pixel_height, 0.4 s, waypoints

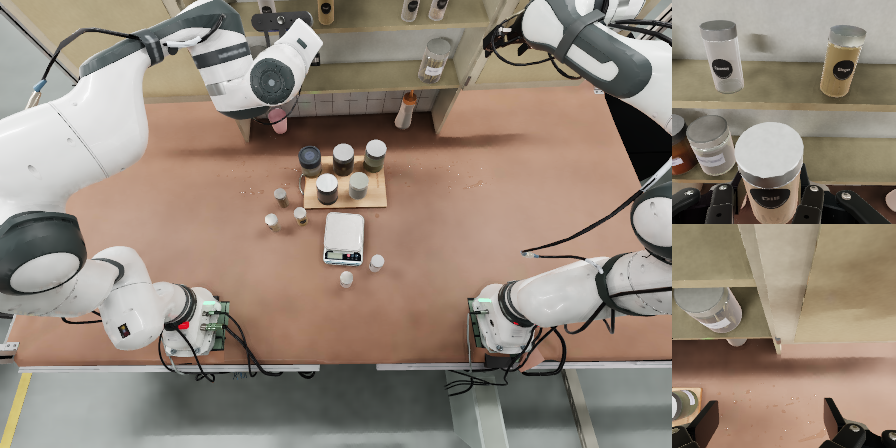R 452 573 723, -1 93 36, 100 0 4, 84. L -113 539 680, -1 53 85, 100 -2 2, 44. Camera 1048, -1 93 36, 100 1 0

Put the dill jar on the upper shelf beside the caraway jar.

R502054475499501500501 L293022561502500502479
